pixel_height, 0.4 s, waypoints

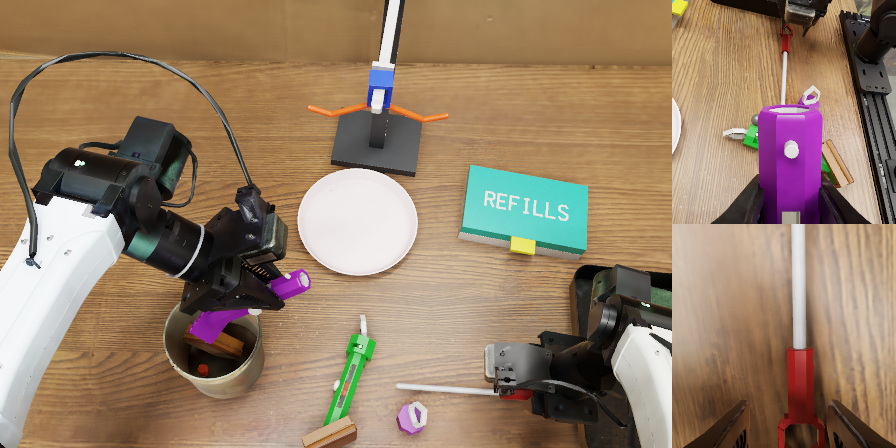R 265 815 172, -24 97 0, 9 3 100, 39. L -59 631 241, 77 62 -16, -3 -22 -98, 24. Camera 867, 1 89 46, 100 -1 0

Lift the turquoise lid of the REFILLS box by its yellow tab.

R539346076521561487509 L273291236500500500476
